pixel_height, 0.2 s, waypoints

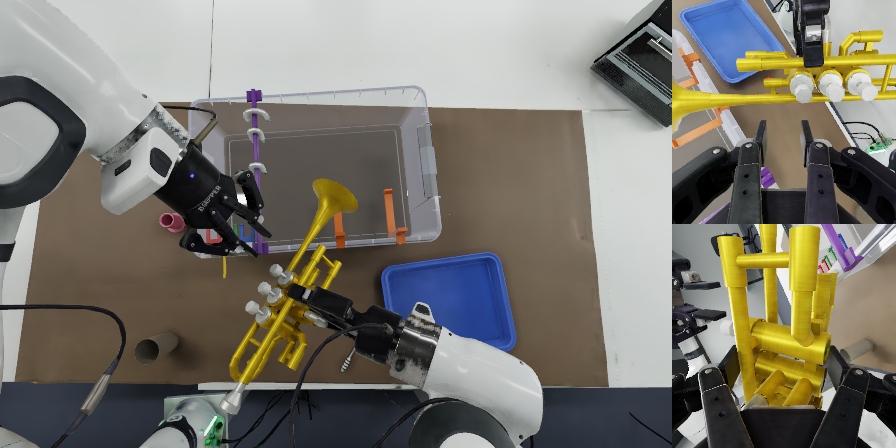R -55 524 -54, -89 33 33, 17 89 -41, 76. L -117 479 37, 49 71 -50, -49 -25 -84, 32. Camera 891, 1 99 13, 100 -1 0

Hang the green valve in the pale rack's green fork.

R299299367500500500460 L260256424494497494499
